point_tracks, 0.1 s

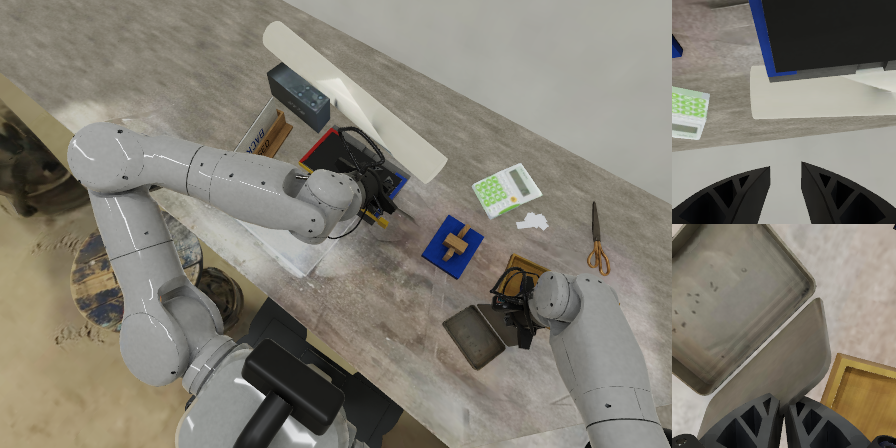R 400 211 842, 0 34 94, 22 -92 33, 0. L 100 -102 787, 49 -29 82, -72 -67 19, 27. Camera 954, 0 -34 -94
0: (538.1, 310.2, 0.730)
1: (511.0, 321.1, 0.839)
2: (511.5, 312.3, 0.846)
10: (358.2, 187.9, 0.689)
11: (374.9, 169.1, 0.792)
12: (391.2, 183.2, 0.783)

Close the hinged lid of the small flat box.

0: (533.0, 314.1, 0.726)
1: (506.4, 324.5, 0.836)
2: (506.9, 315.7, 0.842)
10: (358.1, 187.9, 0.689)
11: (374.9, 169.1, 0.792)
12: (391.1, 183.1, 0.783)
